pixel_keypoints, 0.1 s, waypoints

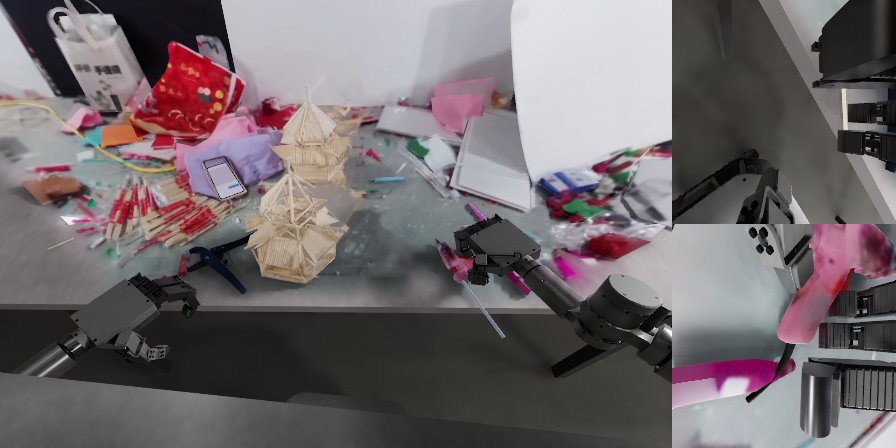R 338 98 784, 0 63 78, -16 77 -62, 23, tips -59 -75 128, -67 -110 133, -37 -115 122, -6 -90 64. L -350 221 676, 21 73 66, 17 -69 71, 71, tips -58 74 135, -70 148 128, -55 187 130, -11 105 32. Base. Head 5 50. Camera 679, -1 -64 -77

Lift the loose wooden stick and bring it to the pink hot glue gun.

R655519503636555497638571507t500500500r500500500 L300606500346629497324684503t500499501i500500500m500499500 B500500500 E500499
